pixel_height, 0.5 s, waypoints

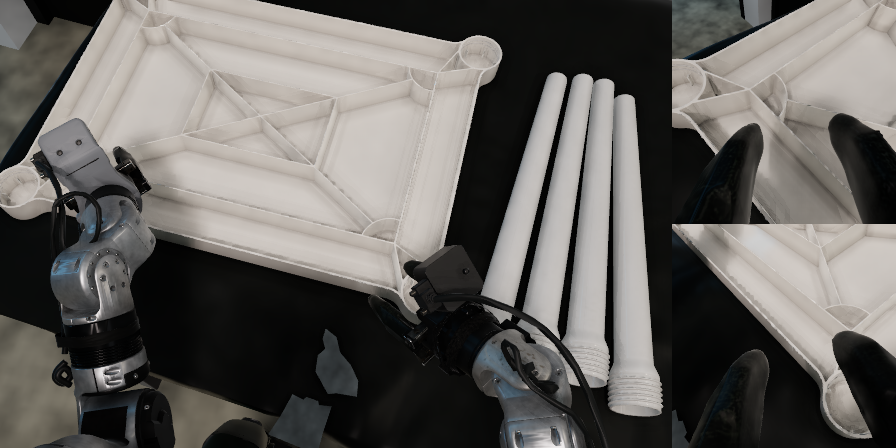R 62 595 202, -54 53 65, 76 -3 65, 37. L -269 622 355, -39 55 74, 83 -13 54, 36. Camera 714, 0 91 42, 100 0 0

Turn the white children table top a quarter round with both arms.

R377281105483463477499 L091186080476456482499
